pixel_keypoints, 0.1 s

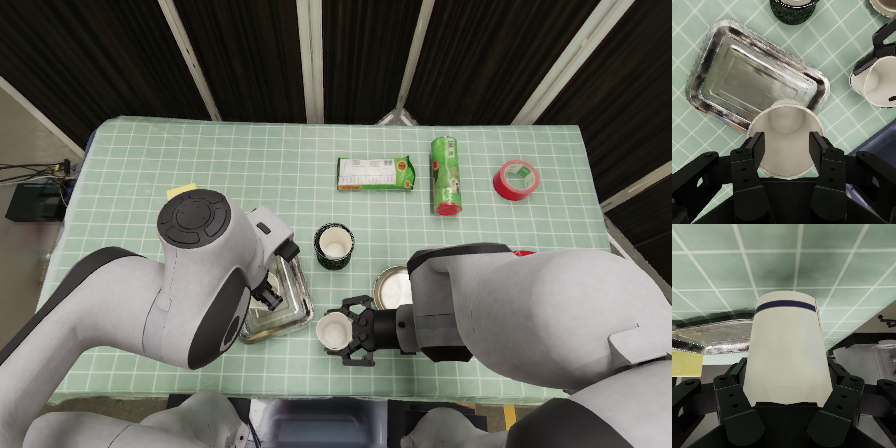R -10 226 759, -89 18 43, 0 92 -38, 62. L -141 115 654, -1 37 93, 74 63 -24, 42. Camera 876, 1 -36 -93

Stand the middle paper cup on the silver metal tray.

R545652529493630526493684533 L409578557436616549409587545
